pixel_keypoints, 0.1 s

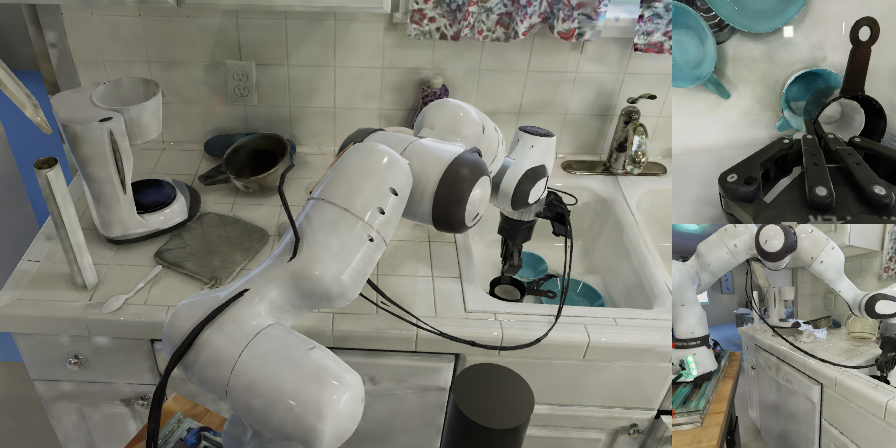R 366 114 1418, -3 84 54, -10 54 -84, 4. Camera 1095, 0 -78 -62

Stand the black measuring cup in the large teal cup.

R677525521668587520669594524
